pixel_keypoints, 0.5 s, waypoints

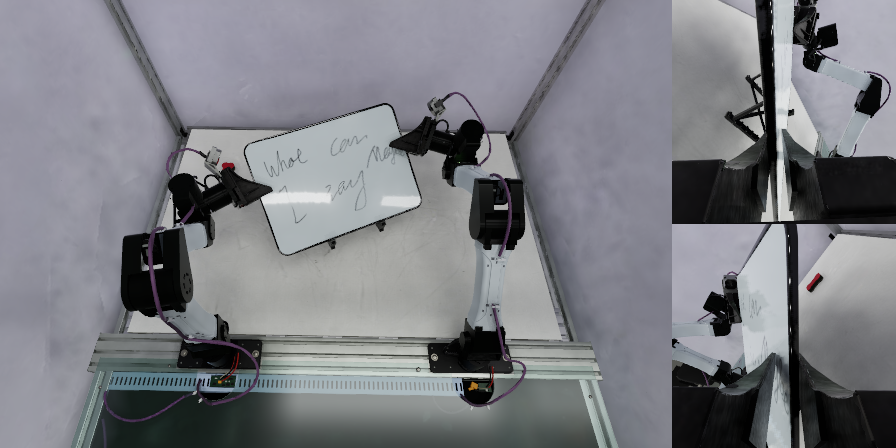R 162 -224 1004, -95 -30 8, 11 -10 99, 20. L -178 -91 926, 82 -49 30, 33 -3 -94, 10. Camera 949, 0 -50 -86

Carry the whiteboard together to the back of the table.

R609388493570359514570360494 L393430552436405545437407535
